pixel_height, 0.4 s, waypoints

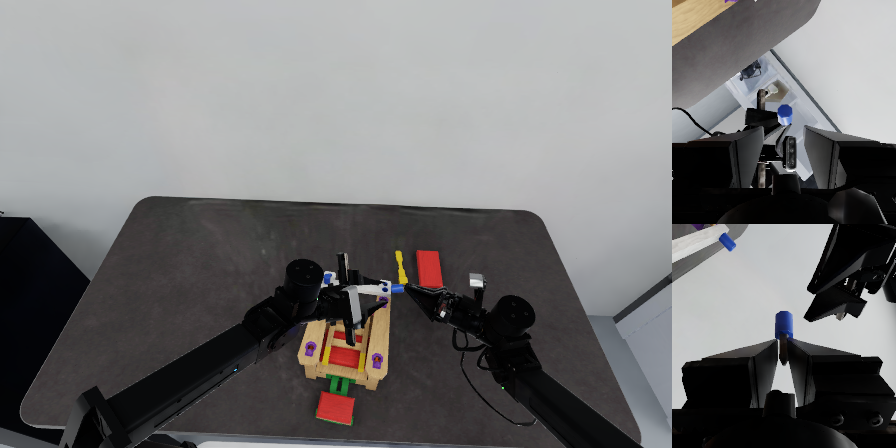R 159 621 368, -86 -2 51, -33 -73 -60, 7. L 98 616 358, 90 27 34, -10 -63 77, 34. Camera 886, 1 75 66, 100 -2 0

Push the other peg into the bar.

R410289270502500500493 L392289260497499499499
